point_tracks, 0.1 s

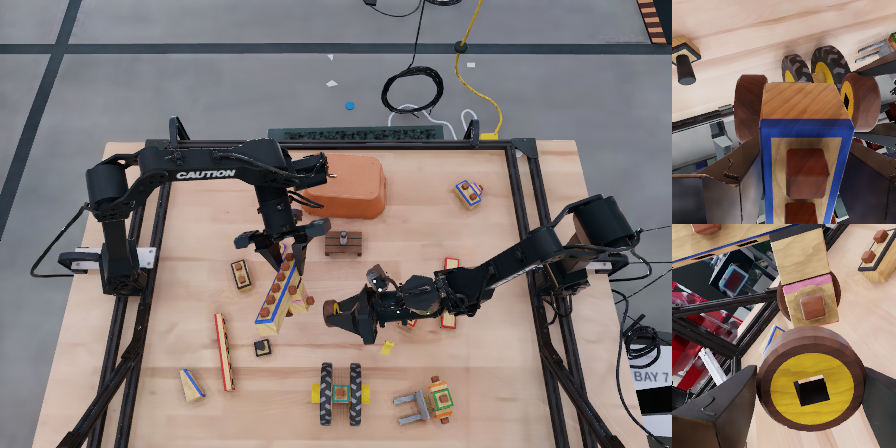R 0 170 890, -95 15 26, 22 -25 94, 51. L -85 89 893, 22 95 21, 95 -16 -28, 31. Camera 1021, -1 -41 -91
0: (398.4, 306.4, 0.858)
1: (331.9, 321.5, 0.856)
2: (340.1, 305.4, 0.923)
10: (276.0, 210.6, 0.868)
11: (303.9, 269.0, 0.886)
12: (279.2, 272.5, 0.900)

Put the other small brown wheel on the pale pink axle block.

0: (392.2, 306.9, 0.863)
1: (328.5, 317.2, 0.878)
2: (331.9, 310.4, 0.907)
10: (275.9, 210.5, 0.867)
11: (296.2, 270.0, 0.890)
12: (286.6, 271.4, 0.896)
